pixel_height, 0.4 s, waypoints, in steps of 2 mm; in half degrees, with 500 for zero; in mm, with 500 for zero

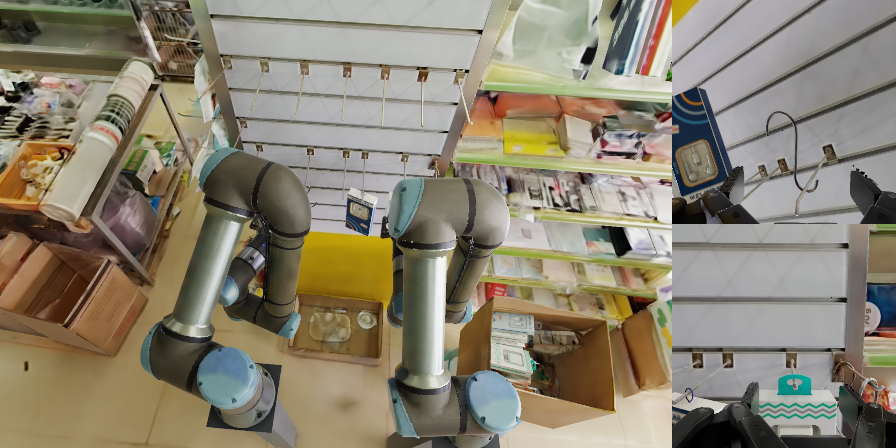R 214 920 656, 8 1 100, 100 0 -8, 70. L -127 975 663, 47 15 87, -79 -36 49, 87. Camera 2235, 1 84 55, 100 -1 0

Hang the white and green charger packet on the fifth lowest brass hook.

R406215659500500500517 L289217630500500500501
